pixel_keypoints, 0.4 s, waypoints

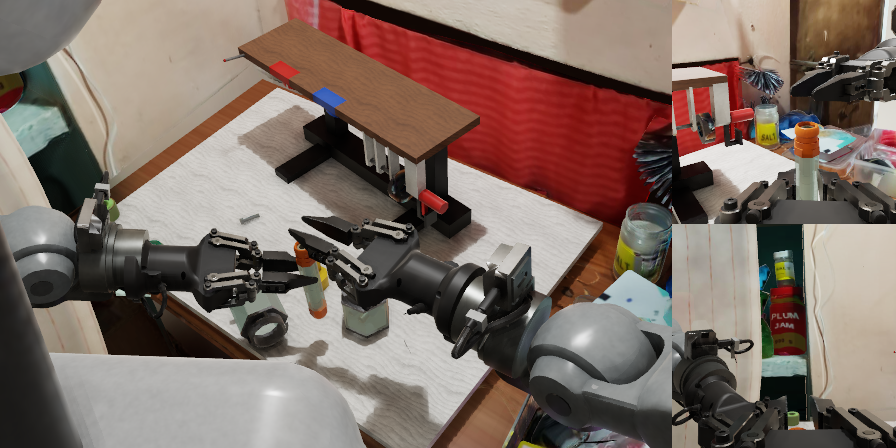R -33 4 734, -79 -35 50, 60 -61 52, 22. L -31 53 785, 99 4 9, 4 70 -72, 20. Camera 736, -12 -70 -70

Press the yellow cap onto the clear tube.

R579514545481511574510487580 L361567500472587506471559494
